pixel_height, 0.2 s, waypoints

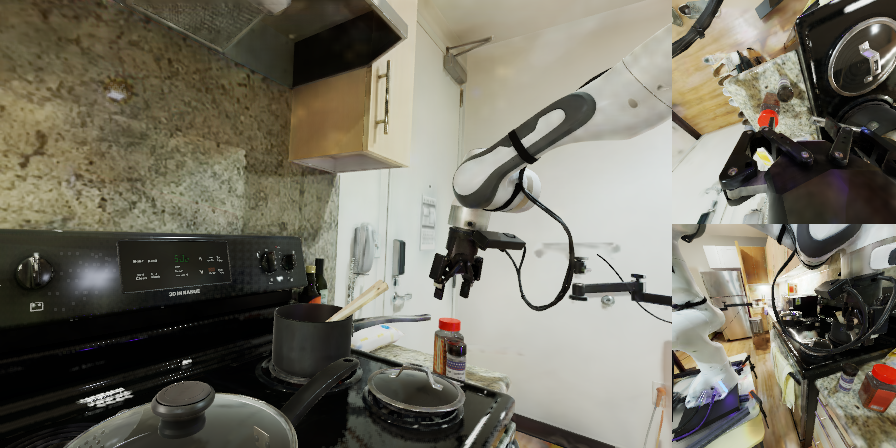R 279 144 810, -12 98 15, -85 -2 -52, 86. Camera 295, 0 -2 100, 100 -5 0

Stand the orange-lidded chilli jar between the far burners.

R454303127503531499499
